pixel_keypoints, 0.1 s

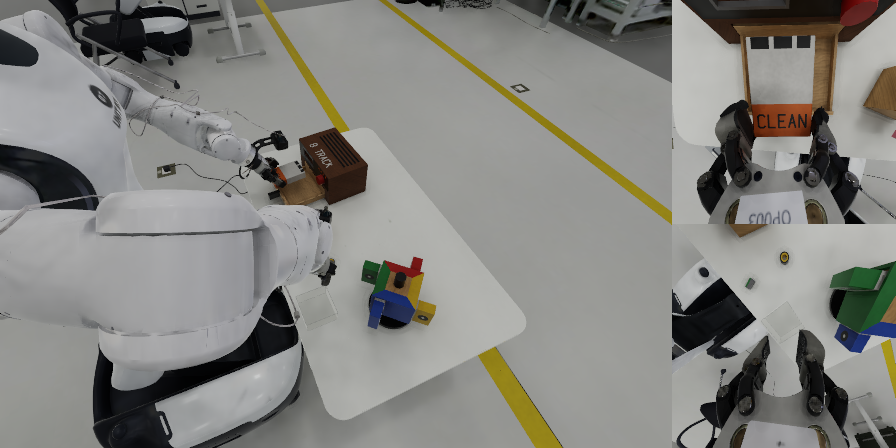R -45 115 773, 7 35 93, 98 16 -13, 38. L -199 -164 1119, 51 30 81, 47 69 -55, 79. Camera 865, 0 -62 -78

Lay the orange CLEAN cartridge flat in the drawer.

R474553500470568499492575501 L424411511452445514444423506
